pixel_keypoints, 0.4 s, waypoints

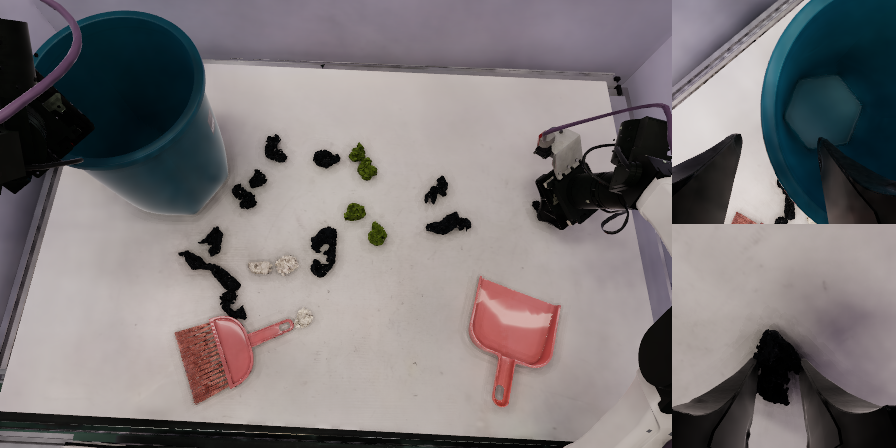R 396 -28 803, -27 -5 96, 80 -57 20, 31. L -358 -102 528, -53 -32 78, 68 -71 18, 60. Camera 763, 1 -34 -94

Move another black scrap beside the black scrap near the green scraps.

R777471458709482464727461464 L210406501234346500185407501
